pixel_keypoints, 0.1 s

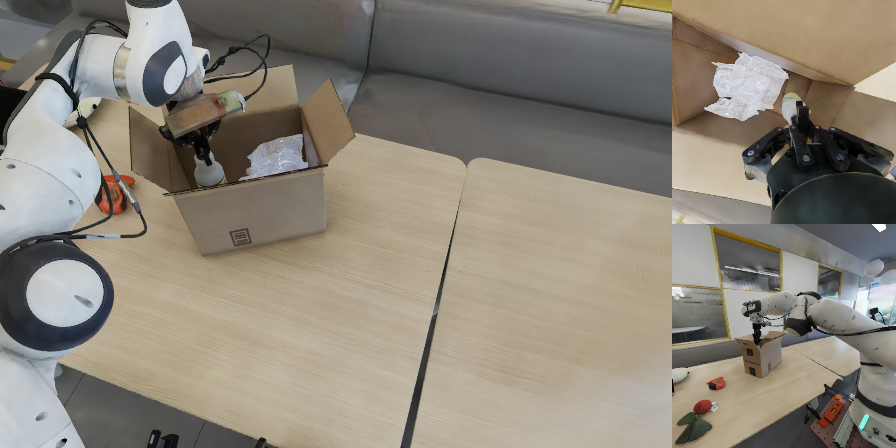R -295 -170 997, -2 53 85, -84 46 -30, 20. Camera 1028, 0 -56 -83

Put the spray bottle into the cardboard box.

R356358548374412537365418543
